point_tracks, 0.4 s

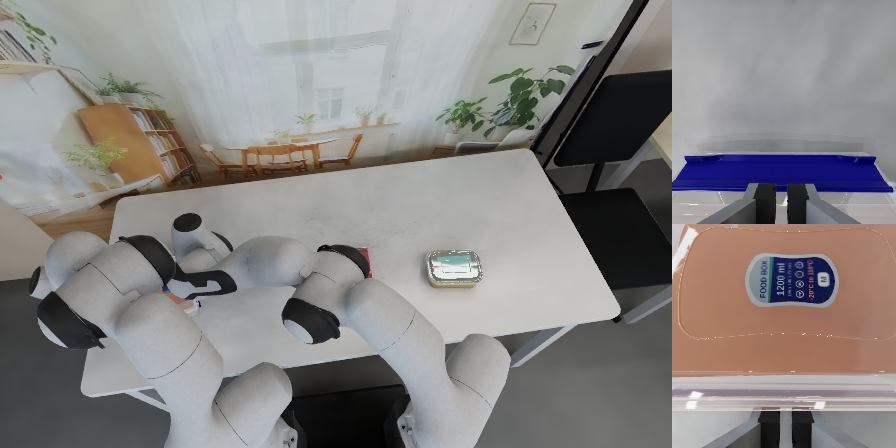R -434 166 1236, -21 61 77, -40 -77 50, 6. L -589 222 1204, 50 30 81, -38 -76 52, 6. Camera 1182, -2 -55 -83
0: (191.9, 256.9, 1.144)
1: (195.6, 281.8, 1.229)
2: (193.6, 274.6, 1.243)
10: (99.8, 291.5, 1.107)
11: (138.4, 294.4, 1.211)
12: (139.5, 302.0, 1.198)

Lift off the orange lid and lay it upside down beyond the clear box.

0: (187.4, 255.5, 1.133)
1: (191.4, 281.2, 1.217)
2: (189.5, 273.7, 1.232)
10: (101.0, 288.7, 1.099)
11: (140.0, 291.3, 1.203)
12: (141.3, 299.2, 1.189)
